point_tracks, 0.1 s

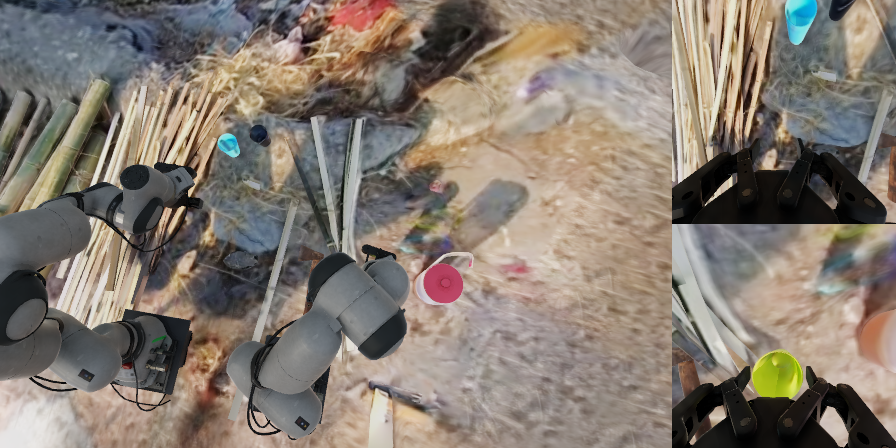R 127 196 1340, 4 15 99, 94 33 -9, 89. L -511 -68 1214, -3 13 99, 99 16 1, 64. Camera 1450, 0 -24 -97
0: (370.9, 275.1, 1.221)
1: (355.6, 270.4, 1.345)
2: (382.7, 280.2, 1.335)
10: (173.9, 197.2, 1.095)
11: (200.7, 206.4, 1.215)
12: (176.6, 202.5, 1.214)

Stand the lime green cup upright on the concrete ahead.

0: (371.2, 275.1, 1.223)
1: (356.0, 270.5, 1.347)
2: (383.0, 280.2, 1.337)
10: (173.9, 197.3, 1.095)
11: (200.6, 206.5, 1.214)
12: (176.6, 202.6, 1.213)
